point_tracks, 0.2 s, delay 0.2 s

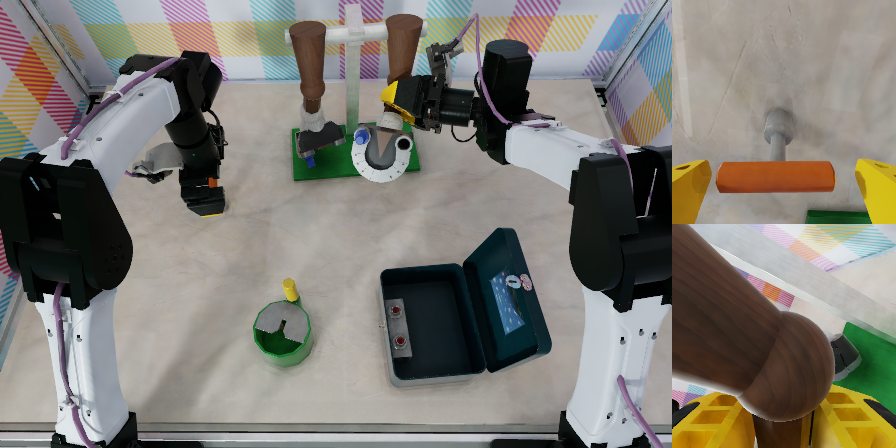R 89 -205 717, -94 -19 30, 28 8 96, 29. L -217 -70 769, 2 49 87, -15 -86 49, 94. Camera 701, -2 -49 -87
0: (463.9, 108.2, 0.681)
1: (387.2, 94.6, 0.693)
2: (392.1, 105.1, 0.740)
10: (193.3, 139.9, 0.665)
11: (213.6, 159.3, 0.797)
12: (214.4, 211.6, 0.741)

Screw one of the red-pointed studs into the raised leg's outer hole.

0: (463.9, 108.2, 0.681)
1: (388.7, 97.8, 0.707)
2: (390.7, 102.2, 0.726)
10: (191.9, 141.7, 0.666)
11: (212.2, 161.5, 0.798)
12: (212.6, 213.6, 0.741)
